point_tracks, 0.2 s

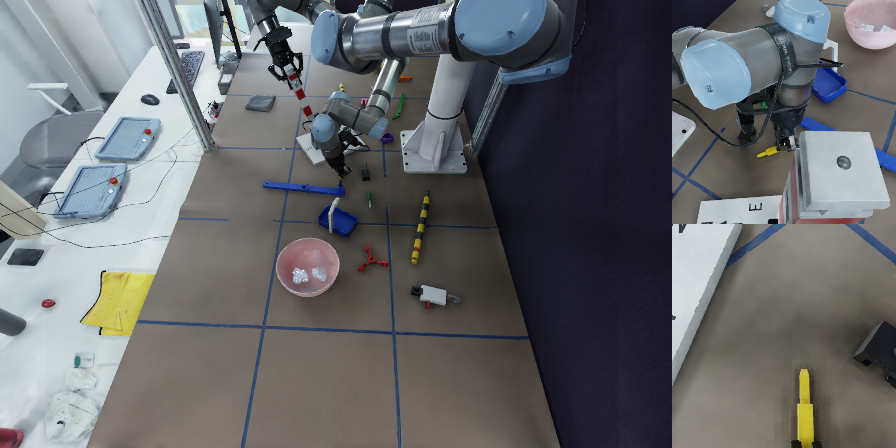R 23 -203 1363, 22 38 90, 71 57 -41, 10. L -149 -511 1219, 40 84 35, -87 47 -14, 34. Camera 1016, -2 -58 -82
0: (335.3, 158.2, 1.255)
1: (339.1, 172.6, 1.369)
2: (344.3, 176.3, 1.357)
10: (280.2, 50.7, 1.176)
11: (288.7, 87.5, 1.215)
12: (301.9, 81.4, 1.222)

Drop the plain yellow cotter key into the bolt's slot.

0: (335.2, 157.6, 1.251)
1: (339.9, 172.7, 1.363)
2: (343.4, 175.2, 1.355)
10: (280.1, 50.6, 1.176)
11: (288.6, 87.5, 1.215)
12: (301.9, 81.3, 1.222)
